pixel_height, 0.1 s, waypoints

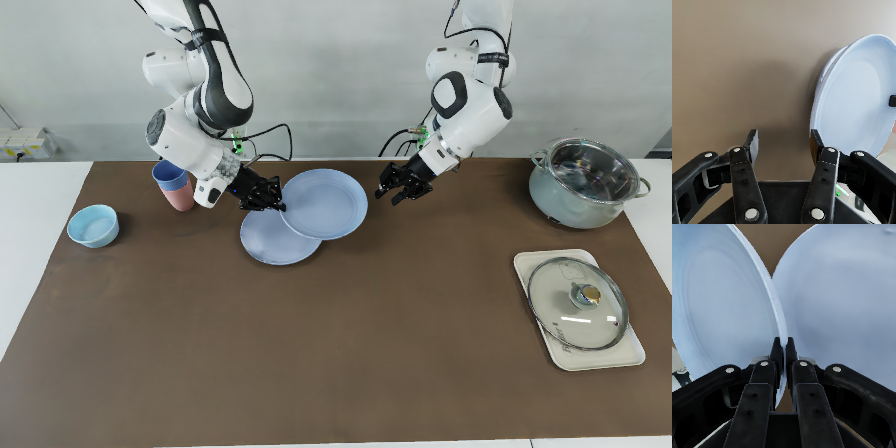R -120 771 606, 61 79 8, -79 61 -8, 4. L 144 763 636, -58 81 -5, -81 -58 -9, 53. Camera 899, 2 81 59, 100 -2 0

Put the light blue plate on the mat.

R282207126500501501496 L381195148498500504501
